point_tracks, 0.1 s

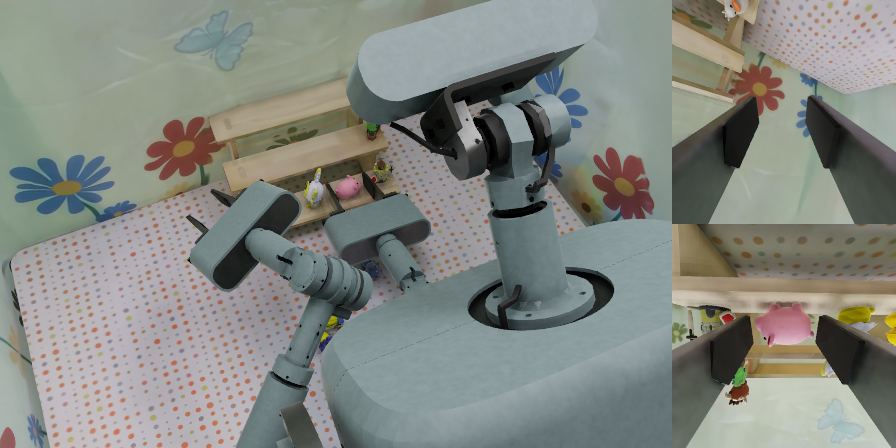R 23 -66 1127, -33 -56 76, -93 31 -18, 63. L -198 -21 958, -54 -25 80, -64 74 -20, 47. Camera 1004, 0 -52 -85
0: (373.4, 224.5, 1.036)
1: (369.6, 181.0, 1.135)
2: (327.1, 194.9, 1.120)
10: (240.6, 230.8, 0.862)
11: (193.4, 226.7, 0.951)
12: (222.8, 194.9, 0.965)

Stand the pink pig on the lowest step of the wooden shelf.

0: (374.9, 225.5, 1.030)
1: (370.8, 181.7, 1.129)
2: (328.4, 195.5, 1.114)
10: (243.1, 232.4, 0.863)
11: (196.5, 228.9, 0.954)
12: (225.5, 197.5, 0.967)
